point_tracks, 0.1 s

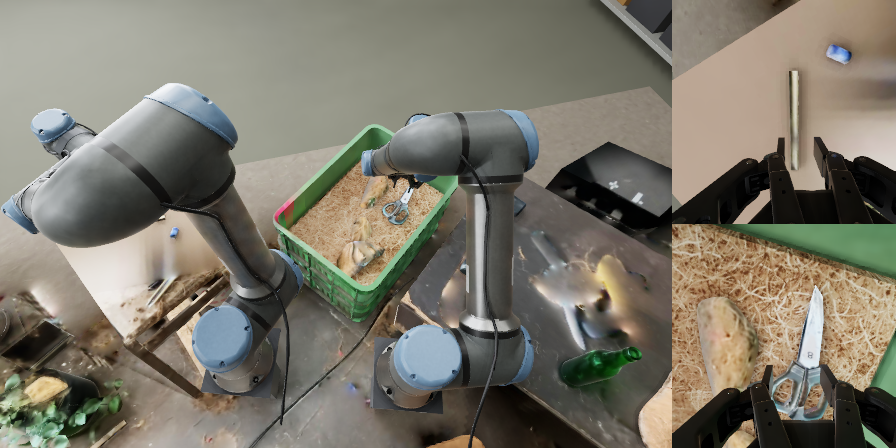R 242 -135 1380, -3 51 86, 92 35 -18, 50. L -582 -46 1029, -2 50 87, 29 83 -47, 32. Camera 973, 2 -51 -86
0: (408.6, 166.1, 1.276)
1: (393.2, 183.9, 1.386)
2: (411.4, 190.3, 1.374)
10: (99.3, 180.4, 0.926)
11: (122.4, 214.7, 1.017)
12: (121.9, 199.3, 1.042)

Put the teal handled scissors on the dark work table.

0: (411.1, 170.6, 1.291)
1: (396.2, 187.0, 1.403)
2: (413.2, 195.3, 1.386)
